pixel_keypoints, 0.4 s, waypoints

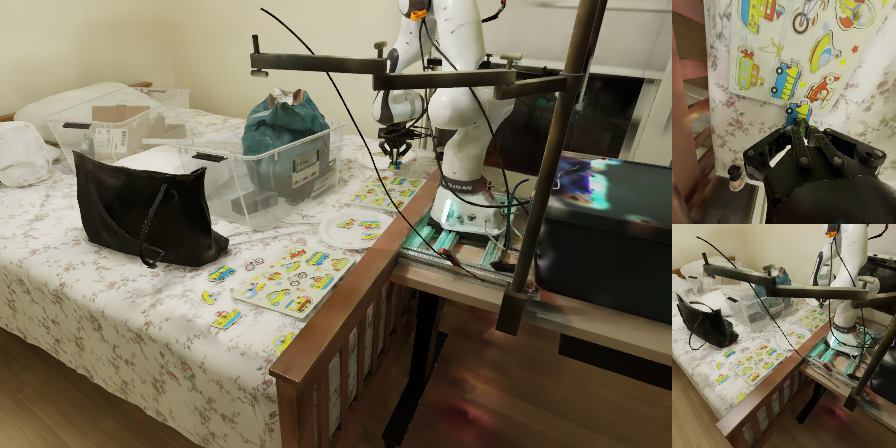R 237 -252 1766, 5 79 61, -98 -8 18, 11. Camera 718, 0 -87 -49

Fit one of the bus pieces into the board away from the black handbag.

R562377484565422475560421476
